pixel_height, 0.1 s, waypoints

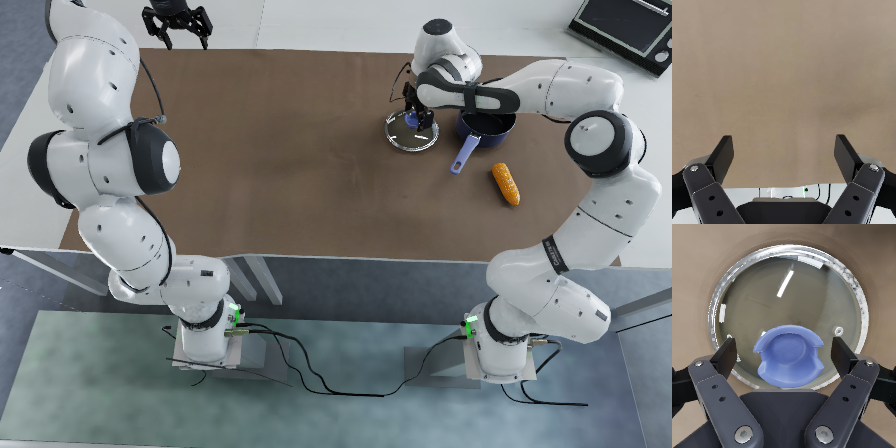R 239 1031 838, 0 100 0, 36 0 -93, 87. L -376 733 826, 3 100 -3, 100 -3 -5, 88. Camera 1077, -1 91 42, 100 1 0

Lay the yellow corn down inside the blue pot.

R420106123500498501491
